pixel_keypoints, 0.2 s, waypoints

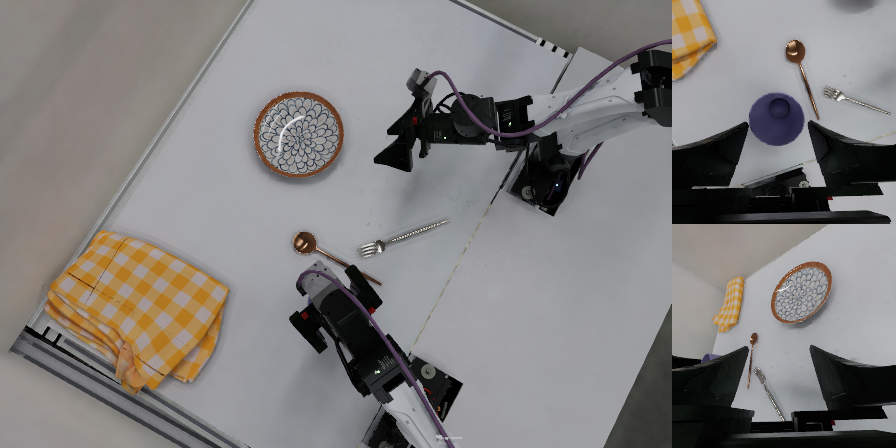R 99 -161 1125, -93 -8 35, 31 -65 69, 96. L -8 154 1079, -41 -35 84, 77 -63 11, 96. Camera 1224, -1 -17 -98

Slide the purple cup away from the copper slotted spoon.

R610382500 L520667522516590520470647521
